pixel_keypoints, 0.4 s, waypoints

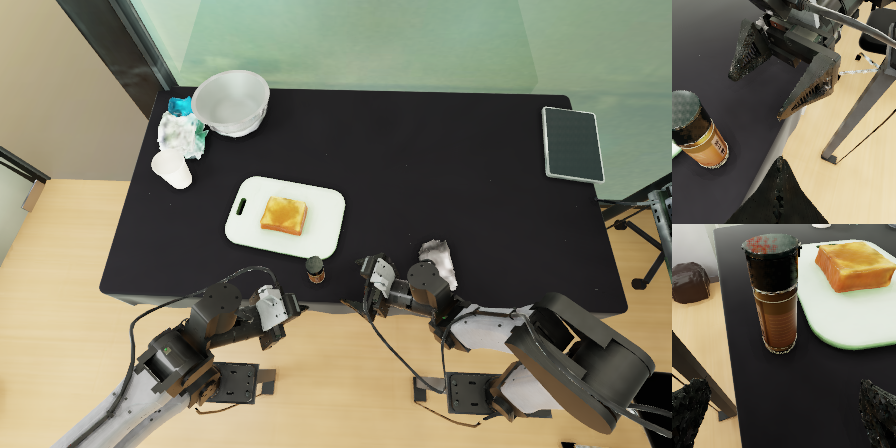R 38 130 760, -86 -14 49, 37 -83 41, 94. L -67 170 675, 82 -7 56, 35 85 -40, 0. Camera 805, -1 -39 -92

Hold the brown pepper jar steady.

R564603490502616481519546477 L410642496472626488469611487
